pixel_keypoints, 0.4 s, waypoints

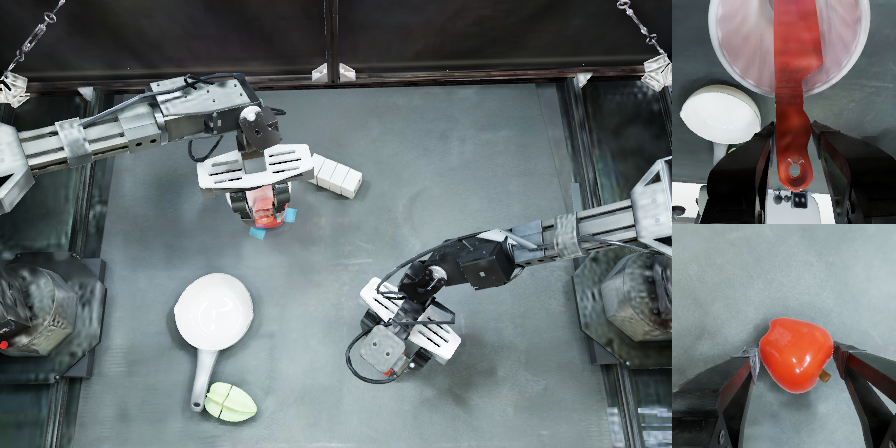R 79 195 905, -27 67 69, -78 -57 24, 54. L -104 -8 869, 1 56 83, 97 -19 11, 27. Camera 948, -1 -34 -94

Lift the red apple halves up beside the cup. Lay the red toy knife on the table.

R602594444564674451548649438 L416408377435482398420485402
